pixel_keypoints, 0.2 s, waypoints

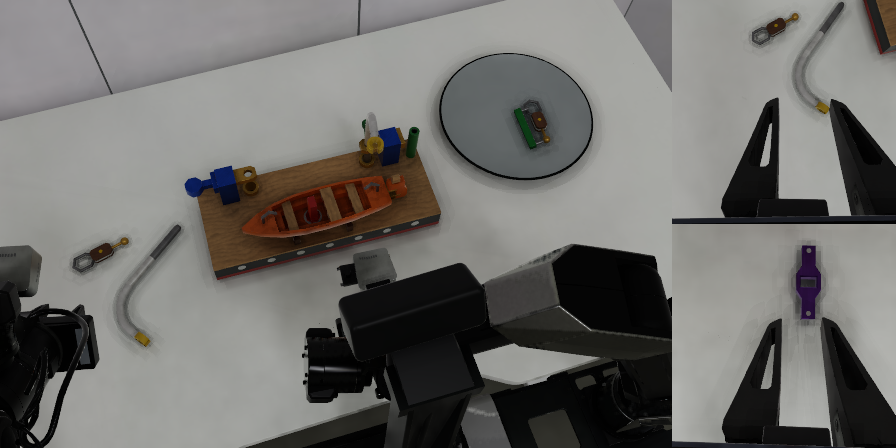R 47 103 911, -12 -27 95, 97 -23 6, 25. L -285 92 755, -3 -31 95, 100 -5 1, 34. Camera 902, 0 -45 -89

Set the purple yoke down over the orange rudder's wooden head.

R559682521524626517555615518 L183719500256630500200634500
